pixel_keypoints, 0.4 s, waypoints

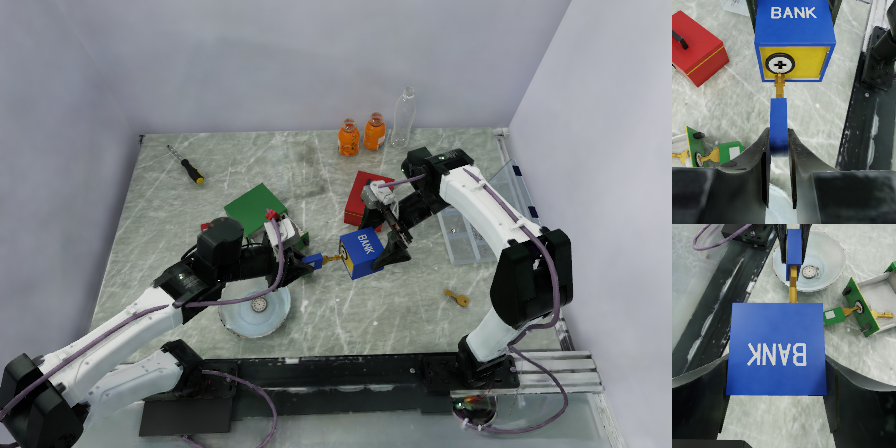R 65 50 830, -83 53 17, -37 -75 54, 74. L -58 81 816, 89 -11 45, 38 73 -57, 14. Camera 952, 0 -52 -85

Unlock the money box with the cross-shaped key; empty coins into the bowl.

R582490499536552512526522485 L414569487475559491472547481
